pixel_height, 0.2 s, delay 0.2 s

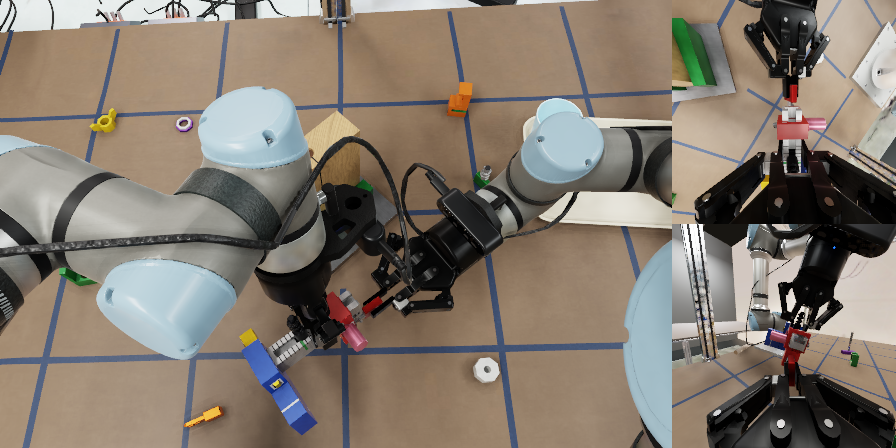R 22 645 173, -80 7 -59, -60 -5 80, 11. L -52 603 136, 9 96 -26, 56 -27 -79, 27. Camera 809, -4 91 41, 100 4 0

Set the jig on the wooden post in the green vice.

R373308163423503444489 L314329206500500500473
